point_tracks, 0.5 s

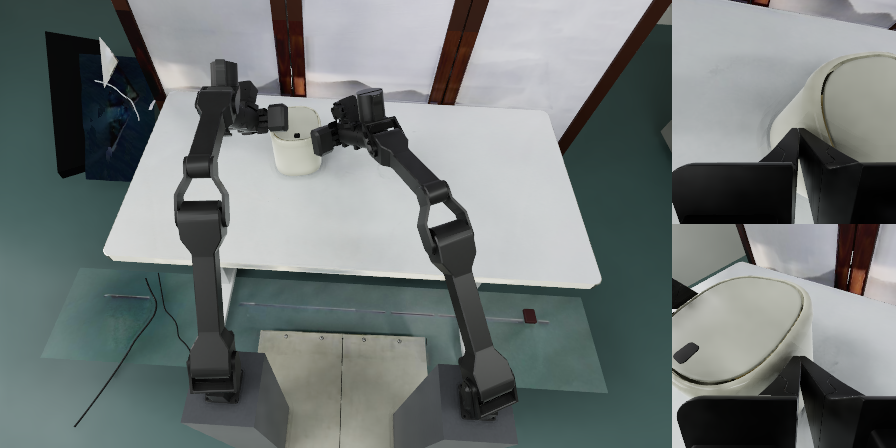R -25 -241 1040, -64 -28 71, 75 -42 51, 0. L -178 -248 1040, 34 -6 94, 94 0 -34, 0. Camera 864, 2 -54 -84
0: (358.6, 134.8, 0.955)
1: (323.3, 130.1, 1.035)
2: (329.3, 127.7, 1.046)
10: (239.5, 117.6, 0.928)
11: (269.4, 125.8, 1.037)
12: (262.4, 126.4, 1.044)

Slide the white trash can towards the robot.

0: (362.1, 135.7, 0.940)
1: (327.1, 135.5, 1.026)
2: (333.2, 133.4, 1.037)
10: (243.9, 120.8, 0.918)
11: (274.0, 131.8, 1.027)
12: (267.0, 132.5, 1.034)
